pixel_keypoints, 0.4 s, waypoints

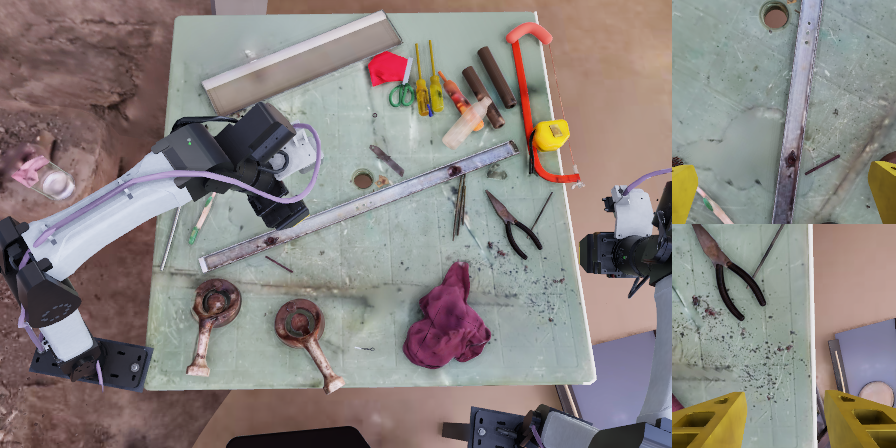R 432 45 896, 0 -1 100, 100 -1 0, 40. L -87 -63 915, 35 8 93, 51 82 -26, 92. Camera 1051, 0 -32 -95

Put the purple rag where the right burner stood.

R807549500746542500786542500 L410426492464488491429404494
